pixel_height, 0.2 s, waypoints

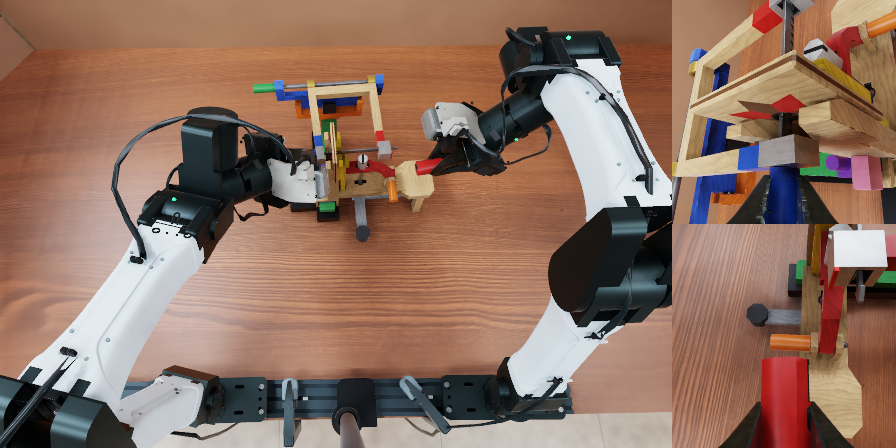R 159 595 294, -62 77 -14, -14 7 99, 21. L -48 582 302, 64 54 55, 6 68 -73, 14. Camera 787, 0 95 31, 100 0 0

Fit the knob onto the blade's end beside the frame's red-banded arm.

R425161203503488507488 L306156205500500500487
